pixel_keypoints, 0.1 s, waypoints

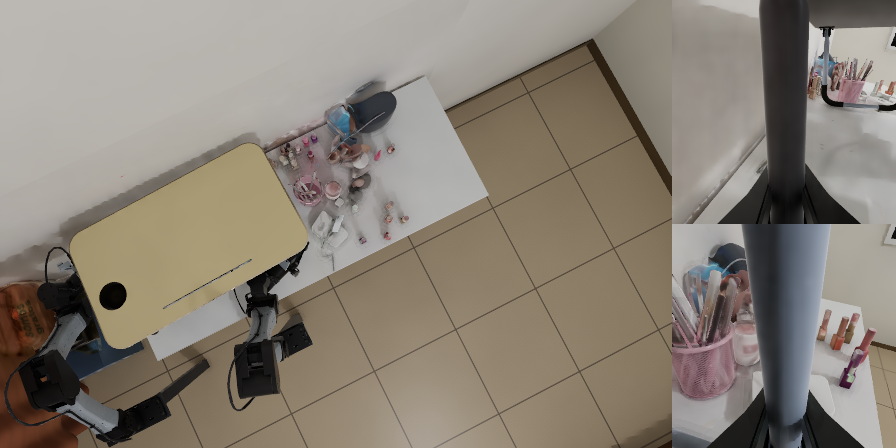R -97 57 1330, 69 -70 20, 73 66 -18, 15. L -665 79 1329, 70 -71 8, 71 68 -19, 15. Camera 1466, 1 -9 -100

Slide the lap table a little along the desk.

R437569494462520488468527492 L238587482270545480266538477
